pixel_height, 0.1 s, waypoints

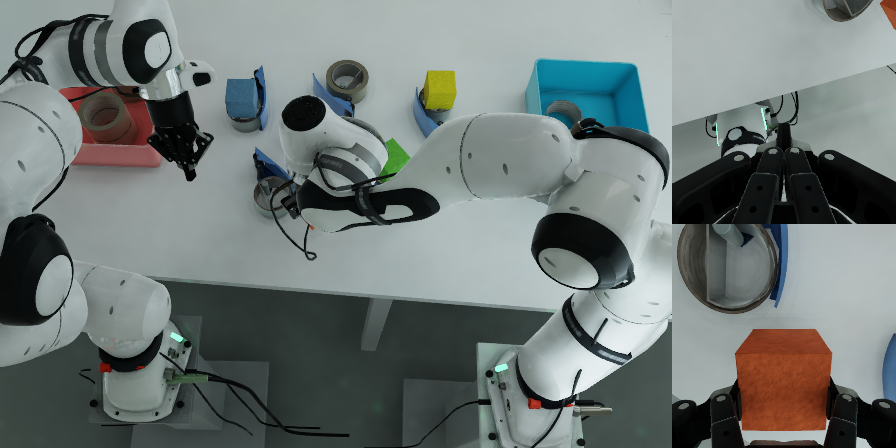R -28 1116 529, 3 100 1, 79 -3 62, 61. L -262 995 537, 12 86 -49, 94 -25 -21, 0. Camera 1195, 1 92 40, 100 -1 0

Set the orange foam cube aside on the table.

R328214064500499503460 L190173200500500501499
